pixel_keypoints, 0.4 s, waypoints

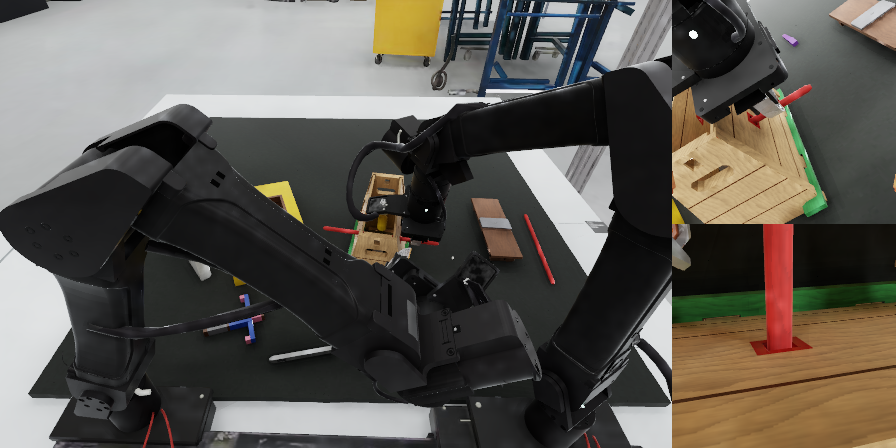R 149 26 677, 3 57 82, 19 -81 55, 7. L 134 74 506, 28 -40 87, 79 61 3, 90. Camera 563, 0 -76 -65

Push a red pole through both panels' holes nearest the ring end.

R589461500578537492580506508 L590664500627615500563541500
